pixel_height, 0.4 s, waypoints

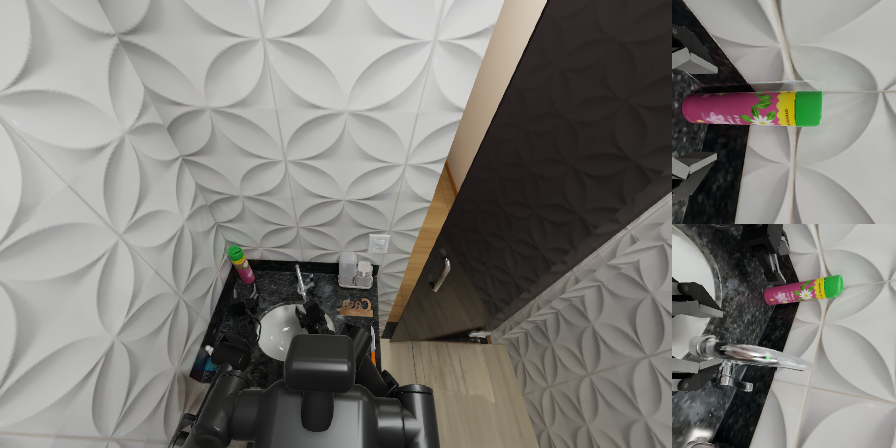R -132 1003 434, -48 42 77, 85 -1 53, 41. L -396 1051 534, -28 13 95, 96 -1 28, 78. Camera 1187, 0 76 65, 100 1 0

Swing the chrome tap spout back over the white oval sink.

R295308183499500501499 L245288136500500500501
